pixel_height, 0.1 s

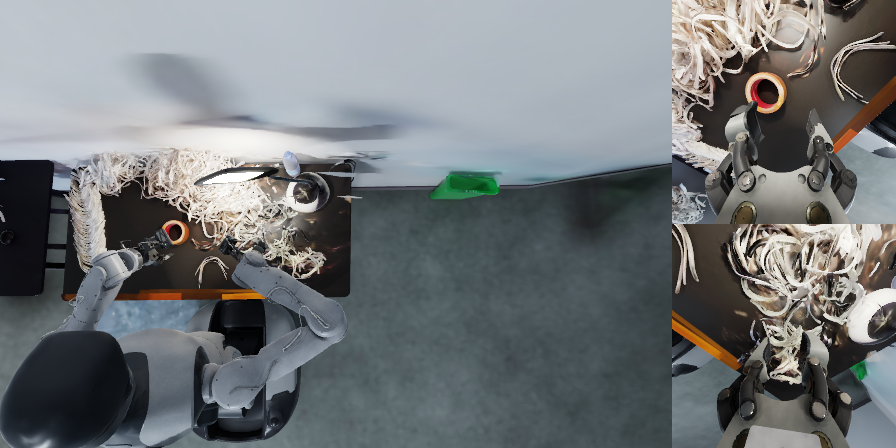R -303 1360 48, -13 94 31, 53 -20 82, 40. L -653 1349 53, 26 91 32, 49 16 -85, 63. Camera 1501, 0 99 10, 100 0 0

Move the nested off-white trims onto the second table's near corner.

R267247145504510503501 L172249140495510507494
